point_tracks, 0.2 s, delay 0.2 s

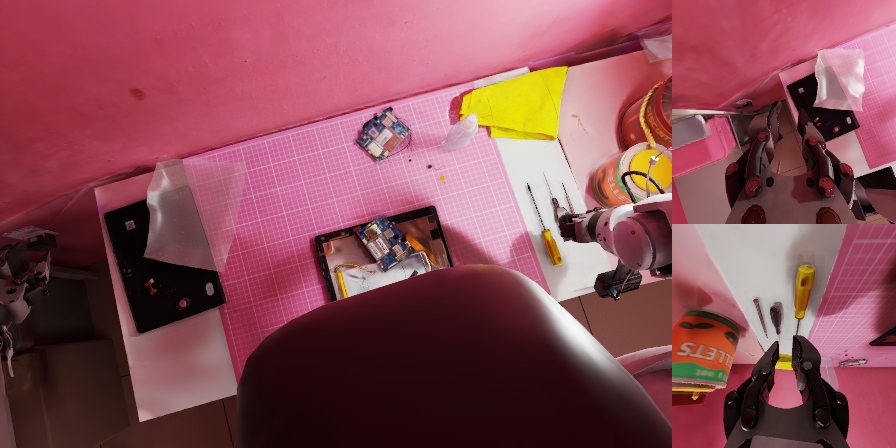R 420 -5 966, -7 -9 99, -96 27 -4, 17. L -448 52 799, 5 -58 81, 100 7 -1, 21. Camera 1015, 0 -16 -99
0: (607.0, 227.5, 0.847)
1: (578.7, 218.6, 0.967)
2: (559.4, 224.1, 0.966)
10: (-11.2, 317.0, 0.701)
11: (48.9, 260.0, 0.799)
12: (21.8, 258.0, 0.799)

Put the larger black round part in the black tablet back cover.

0: (569.3, 210.4, 0.851)
1: (544.9, 202.4, 0.971)
2: (526.6, 207.7, 0.969)
10: (-11.3, 316.8, 0.701)
11: (49.0, 259.9, 0.798)
12: (21.6, 257.8, 0.799)
